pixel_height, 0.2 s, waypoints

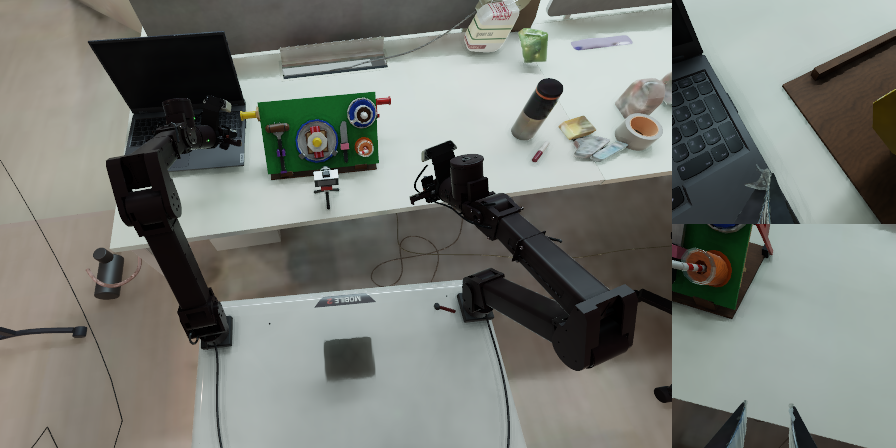R 222 744 511, -21 62 76, 94 -10 34, 26. L -303 801 705, 43 64 64, 88 -13 -46, 0. Camera 886, -1 89 46, 100 2 0

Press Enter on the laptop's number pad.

R432178142 L233131085506506501500
